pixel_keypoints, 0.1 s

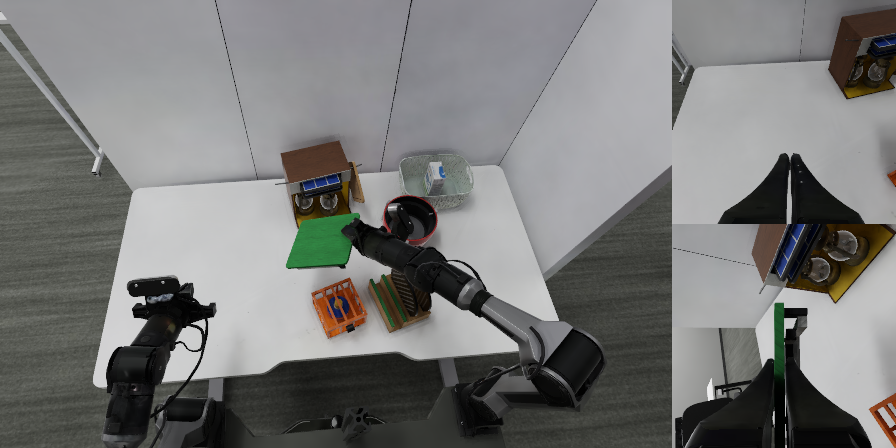R 30 17 881, -61 -31 73, 48 60 64, 6. L -292 130 788, -1 -37 93, 100 -1 0, 0. Camera 1035, 0 -51 -86

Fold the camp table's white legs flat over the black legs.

R558543483518517497523523491 L330653506361599506348599506
